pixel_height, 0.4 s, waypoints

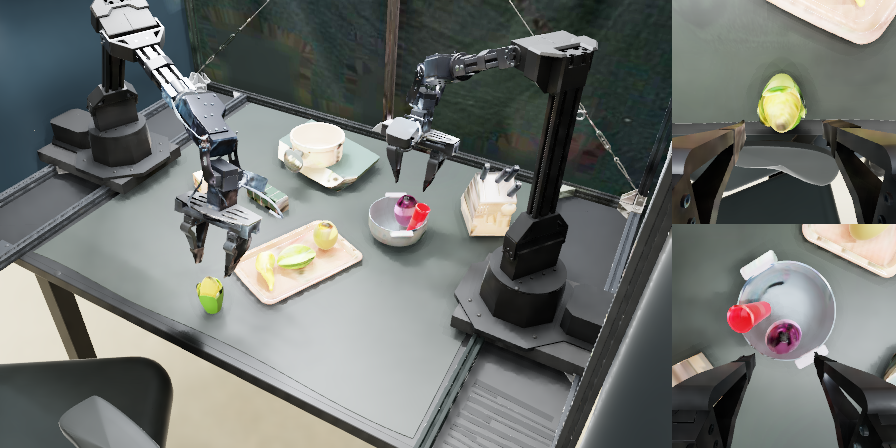R 149 699 1017, -14 97 -22, -87 -1 50, 54. L -208 708 786, -13 97 -23, 87 0 -50, 55. Camera 803, 0 62 78, 100 0 0

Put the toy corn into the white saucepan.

R411182104500500500501 L209292033503500503500
